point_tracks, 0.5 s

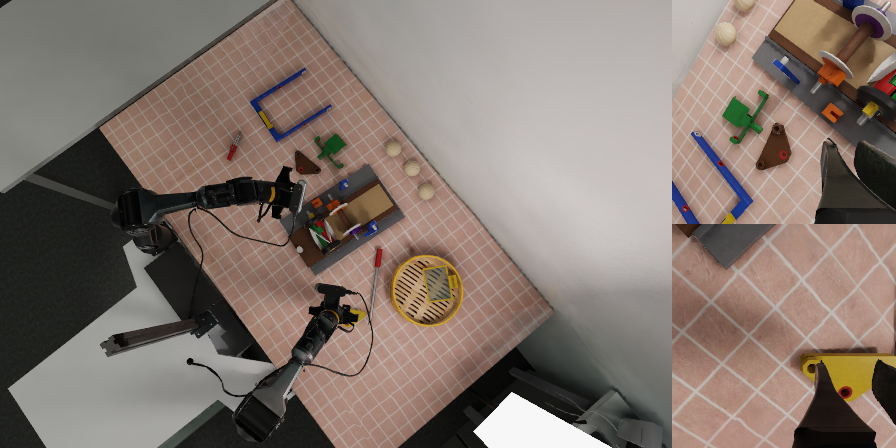R 8 254 1302, 21 -3 98, 97 12 -20, 36. L -109 -87 1223, 50 -5 86, -25 94 21, 17. Camera 1400, 0 -14 -99
0: (329.8, 317.6, 1.184)
1: (329.7, 306.5, 1.307)
2: (347.6, 309.4, 1.296)
10: (270.7, 192.9, 1.120)
11: (295.9, 199.4, 1.227)
12: (299.0, 186.9, 1.219)

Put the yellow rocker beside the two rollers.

0: (326.7, 318.9, 1.193)
1: (324.3, 310.1, 1.315)
2: (342.3, 313.5, 1.307)
10: (268.7, 192.0, 1.116)
11: (295.2, 198.4, 1.222)
12: (298.0, 185.7, 1.214)
